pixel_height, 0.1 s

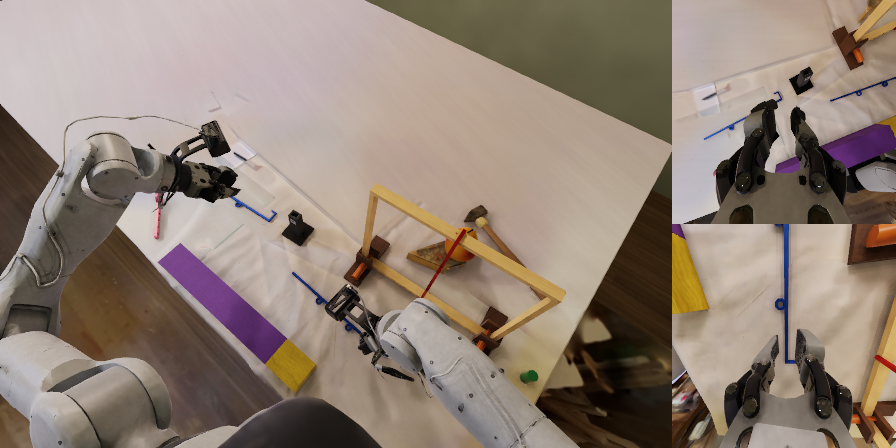R 70 824 199, -26 94 24, 67 -1 75, 22. L -231 657 479, 62 71 33, 47 -1 -88, 17. Camera 868, 0 86 50, 100 0 0

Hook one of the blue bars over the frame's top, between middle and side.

R365335024499501500501 L232187211500500500499
